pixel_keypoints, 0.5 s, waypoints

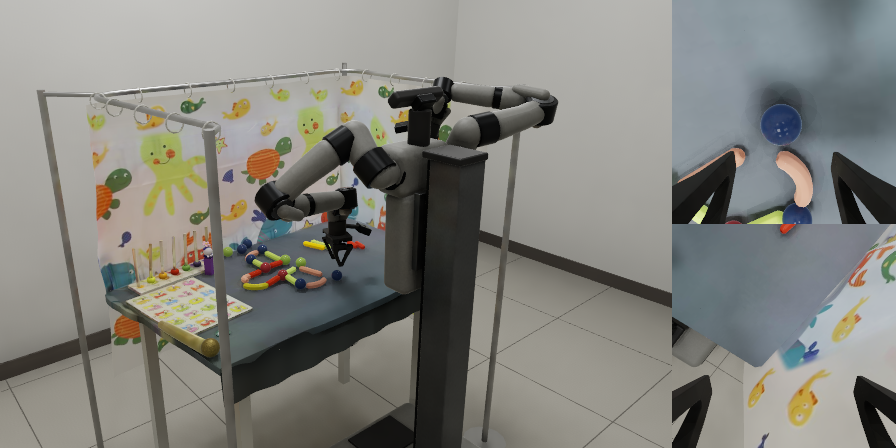R 276 -211 1924, -19 83 53, 18 -50 85, 89. L 4 112 1873, 0 94 34, 35 32 -88, 61. Camera 821, 0 -94 -34

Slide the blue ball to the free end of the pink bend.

L500520511506582509496565513
